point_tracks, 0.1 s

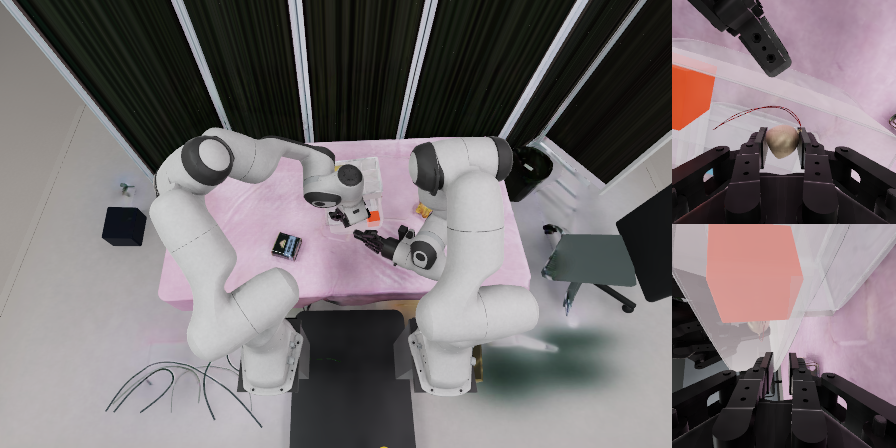R 83 40 1321, -83 -35 44, 20 54 82, 14. L 38 -27 1334, 0 33 94, -91 39 -14, 27. Camera 1323, -2 -45 -89
0: (389.0, 247.7, 1.268)
1: (358.4, 232.7, 1.307)
2: (359.9, 237.6, 1.335)
10: (347.6, 203.8, 1.220)
11: (340.7, 219.0, 1.331)
12: (352.4, 214.0, 1.337)

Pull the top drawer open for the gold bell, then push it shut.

0: (389.1, 247.7, 1.268)
1: (358.8, 233.6, 1.312)
2: (359.7, 236.6, 1.329)
10: (347.5, 203.6, 1.219)
11: (339.4, 219.4, 1.328)
12: (353.8, 213.2, 1.336)
